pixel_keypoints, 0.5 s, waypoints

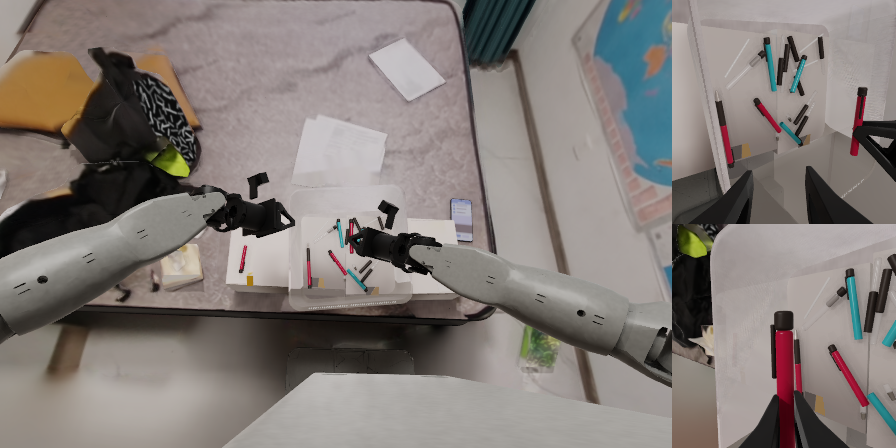R 45 40 837, -64 -12 76, 73 24 64, 9. L -120 1 802, 59 16 79, 81 -20 -56, 32. Base. Head 0 68. Camera 1094, 0 -37 -93

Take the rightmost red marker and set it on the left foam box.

R554534484514517483519520477 L437484521487491495471501509 B500500500 E500498
